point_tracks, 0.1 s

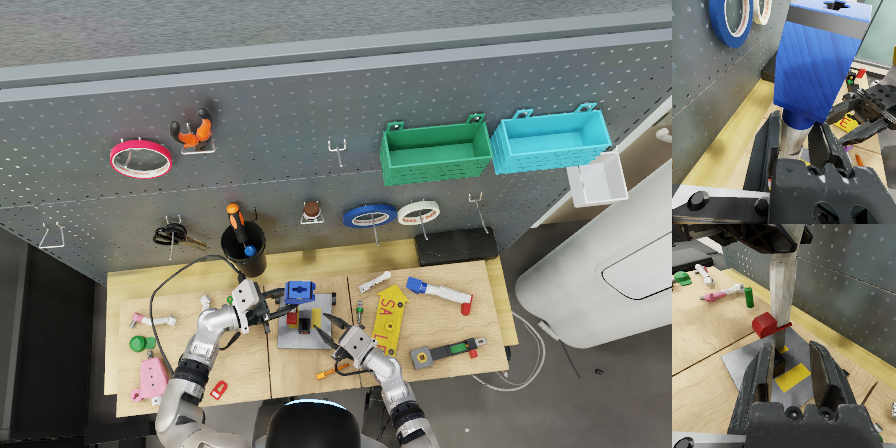R -29 212 1111, -77 -50 38, 62 -73 29, 28. L -86 152 1070, 90 -26 35, 37 89 -28, 24. Camera 1257, 1 -36 -93
0: (366.8, 355.8, 1.065)
1: (315.4, 331.0, 1.104)
2: (329.3, 313.6, 1.118)
10: (238.4, 316.1, 1.027)
11: (298.0, 307.4, 1.063)
12: (290.7, 287.7, 1.076)

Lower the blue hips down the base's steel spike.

0: (366.9, 355.8, 1.065)
1: (315.5, 331.1, 1.104)
2: (329.4, 313.6, 1.118)
10: (239.7, 317.7, 1.043)
11: (296.4, 303.8, 1.083)
12: (293.2, 295.0, 1.089)
